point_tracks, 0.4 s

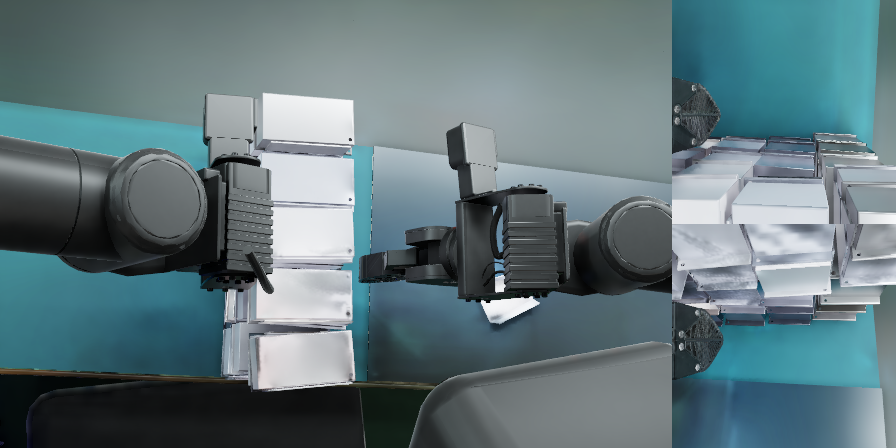R 42 54 951, -56 15 81, 83 11 55, 0. L -138 39 884, -24 17 96, 97 4 24, 0. Camera 967, 29 -17 -94
0: (441.8, 258.5, 0.854)
1: (365.1, 270.0, 0.946)
2: (379.1, 271.3, 0.957)
10: (218.7, 243.5, 0.770)
11: (216.4, 260.8, 0.887)
12: (197.5, 260.1, 0.882)

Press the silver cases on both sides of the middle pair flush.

0: (439.3, 207.0, 0.864)
1: (363.6, 223.5, 0.956)
2: (377.4, 225.2, 0.967)
10: (220.7, 187.1, 0.781)
11: (218.3, 211.7, 0.898)
12: (199.7, 210.8, 0.893)
